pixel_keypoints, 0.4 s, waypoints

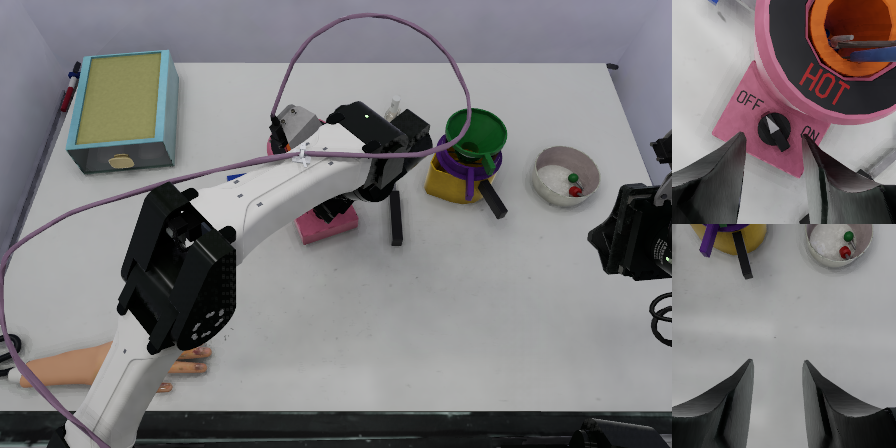R 329 10 581, -8 -42 91, 100 -8 5, 32. L -25 -49 761, -49 -10 87, 62 -74 26, 39. Camera 727, 1 -51 -86

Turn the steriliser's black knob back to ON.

R845592501751515500797509501 L526474539499446534474488533
